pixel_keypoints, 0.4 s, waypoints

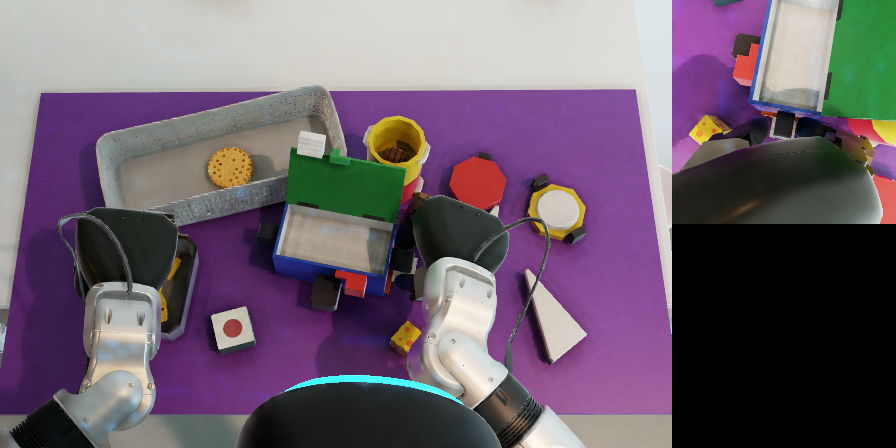R 71 38 864, -49 30 82, 3 -93 36, 26, tips -30 67 135, -29 100 127, -56 41 57. L -184 51 837, -16 33 93, 14 -93 35, 28, tips 2 65 132, 5 100 134, 44 42 57. Camera 855, -1 -37 -93

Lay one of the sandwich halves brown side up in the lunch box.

R693496467622602471613517474t500498500i499502500 L303514486315530489303612487
